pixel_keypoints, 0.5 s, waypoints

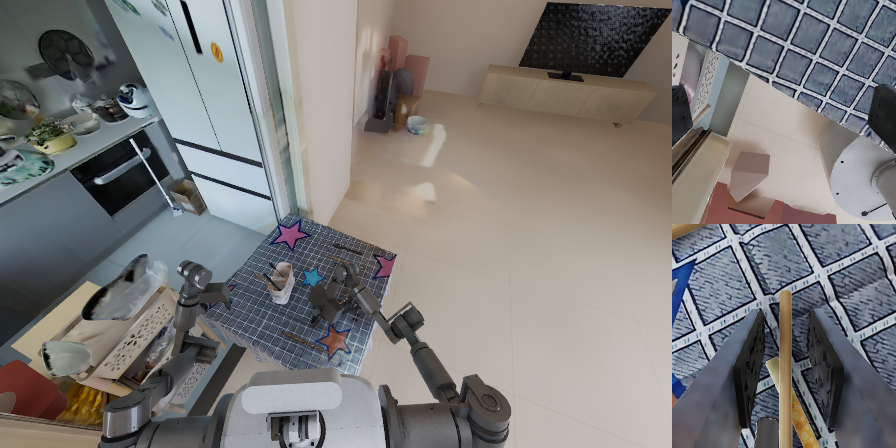R -96 467 1241, -36 83 43, -67 -55 50, 22. L -518 365 1151, 1 67 74, 100 -4 2, 94. Camera 1257, -1 -67 -74

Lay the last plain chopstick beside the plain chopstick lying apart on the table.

R488623502481651506478647497 L372605500395623500369625500
